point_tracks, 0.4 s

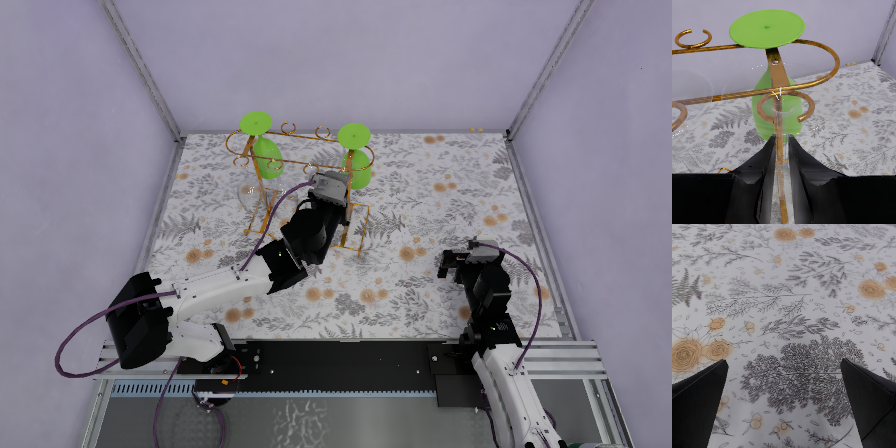R 325 77 941, 1 -72 70, 100 -3 -4, 90. L 15 -83 796, 35 -84 42, 94 30 -17, 9. Camera 941, 0 -51 -86
0: (472.9, 293.1, 0.857)
1: (439.7, 254.2, 0.943)
2: (482.8, 253.2, 0.938)
10: (323.4, 232.7, 0.745)
11: (349.3, 188.2, 0.793)
12: (336.9, 184.4, 0.798)

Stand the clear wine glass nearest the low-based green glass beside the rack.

10: (320.3, 232.2, 0.719)
11: (346.3, 185.9, 0.767)
12: (337.5, 183.1, 0.771)
